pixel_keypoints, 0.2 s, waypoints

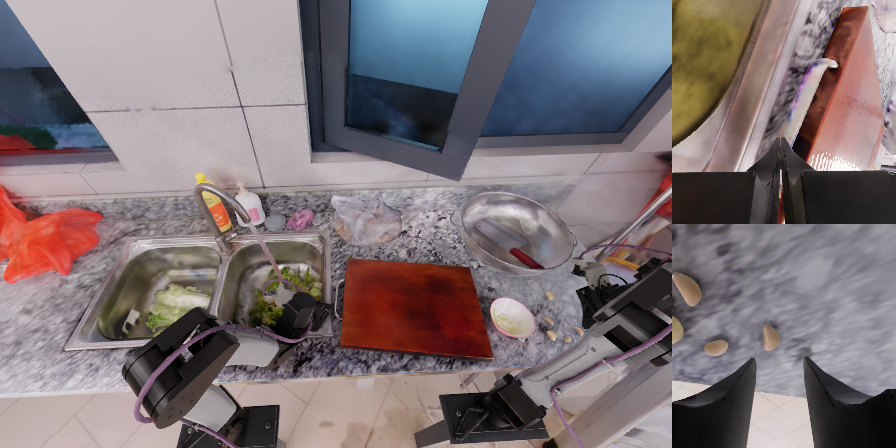R 697 267 762, -5 47 88, 96 -23 18, 35. L -24 243 822, 31 -22 92, 48 -80 -35, 0. Camera 802, -1 -67 -75

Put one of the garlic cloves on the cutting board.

R789639516740654513754648512 L476657500494619500491626500
